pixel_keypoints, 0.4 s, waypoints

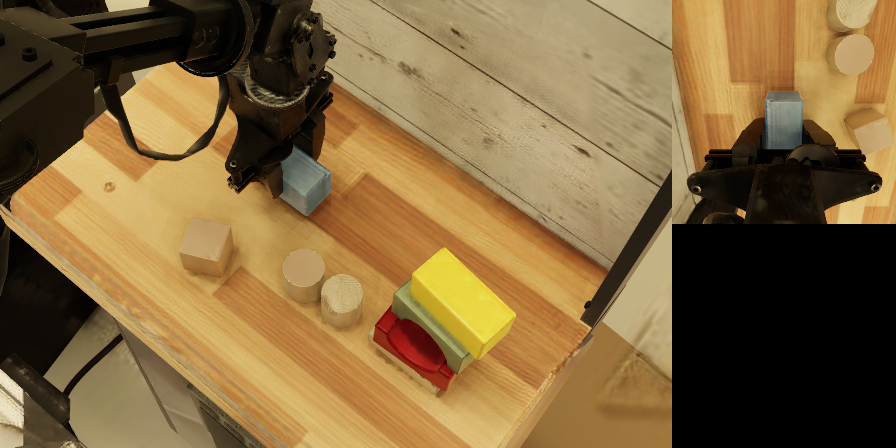R -37 -44 674, -1 47 88, -64 67 -37, 29. Camera 615, 0 -46 -89

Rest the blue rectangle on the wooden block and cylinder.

R439252492465380492431431499
